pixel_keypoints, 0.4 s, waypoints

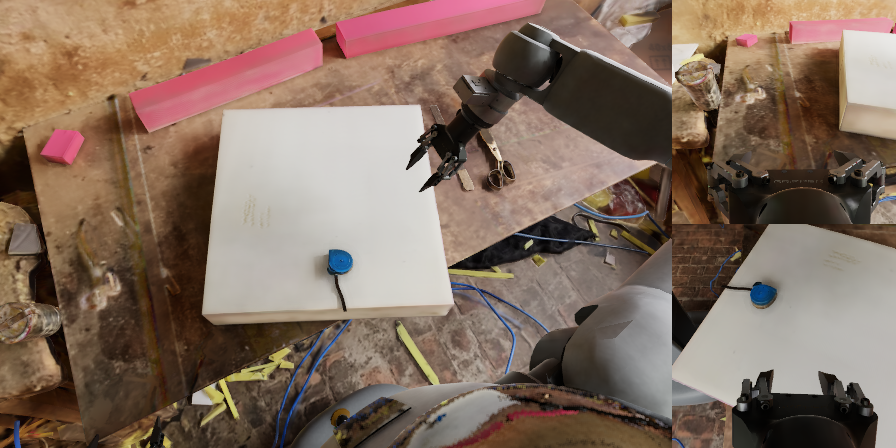R 164 -95 861, -47 56 68, -39 -83 41, 56. L -356 345 718, -20 -45 87, 96 -25 9, 102. Camera 946, 0 -45 -89

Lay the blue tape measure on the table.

R585395508570484501541442500
